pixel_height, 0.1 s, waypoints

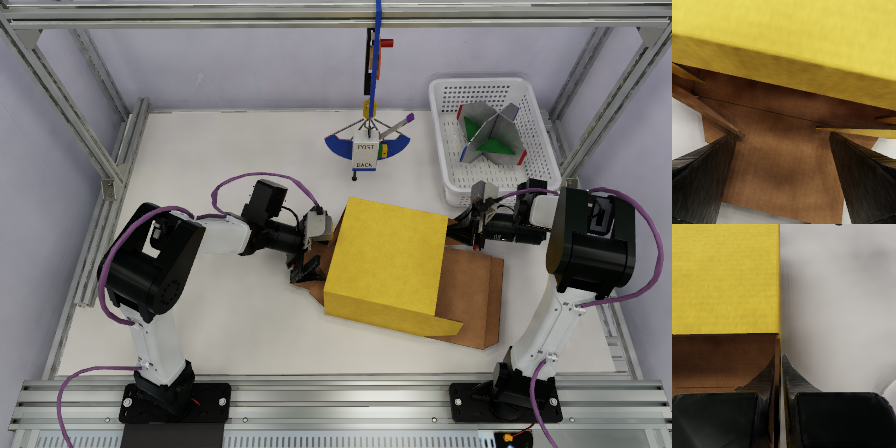R 224 884 514, -96 17 24, 25 2 97, 2. L -30 915 462, 87 50 -1, -1 -1 -100, 83. Camera 954, -1 86 51, 100 1 0

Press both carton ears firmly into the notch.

R441231065500500498498 L326258041500502498501
